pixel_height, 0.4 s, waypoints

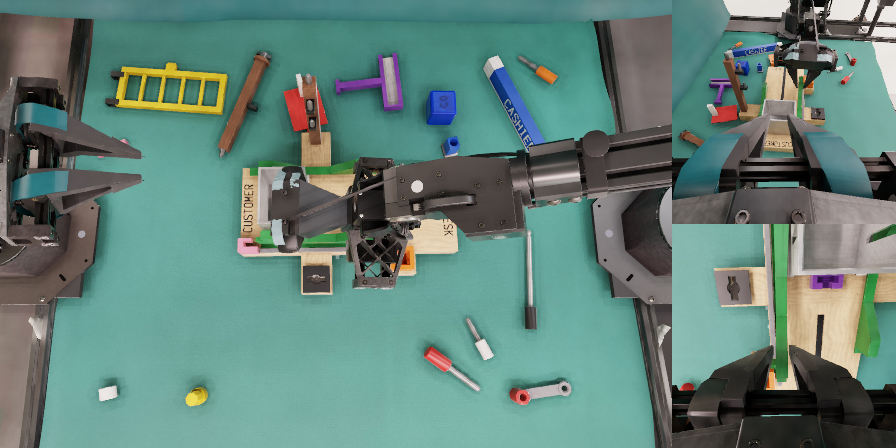R 34 596 116, -12 99 2, 1 -2 100, 12. L -206 425 153, 93 35 8, 8 0 -100, 18. Camera 673, 0 98 22, 100 0 0

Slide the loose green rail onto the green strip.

R359237075500497501488 L129166248500500500499
